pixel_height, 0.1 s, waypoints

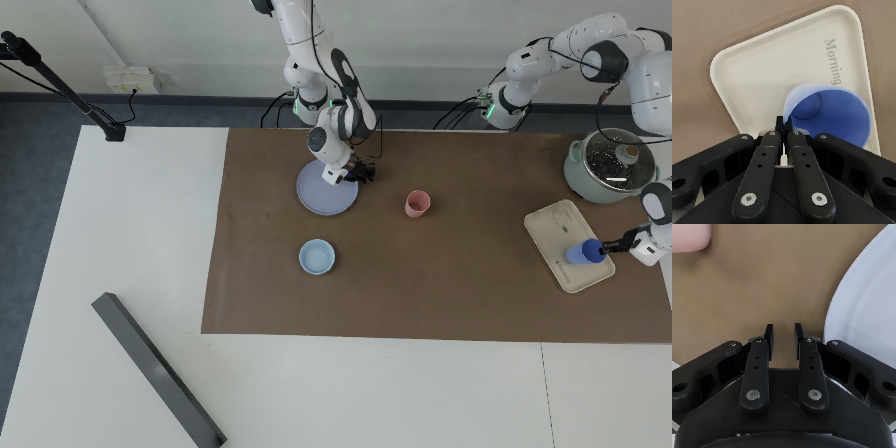R 114 1255 564, 50 86 2, -86 50 -5, 25. L 874 1195 282, -10 100 1, -99 -9 -5, 4. Camera 1300, 0 95 30, 100 0 0

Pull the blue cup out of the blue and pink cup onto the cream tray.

R369182037499499500501 L604253095498500501496
